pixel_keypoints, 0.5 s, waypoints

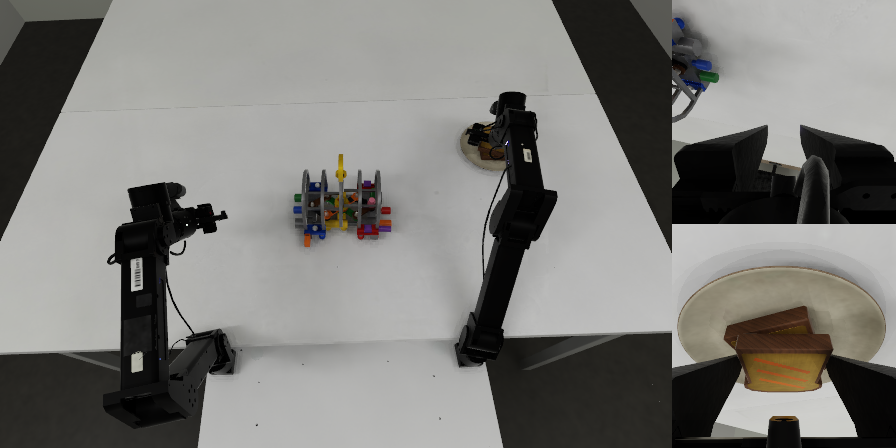R 453 -226 1110, 21 1 98, -92 -32 20, 74. L -293 -16 857, 15 -20 97, -97 15 18, 32. Camera 908, -2 -49 -87

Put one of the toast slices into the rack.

R670353467670375474651367467 L340506500358492501381487499
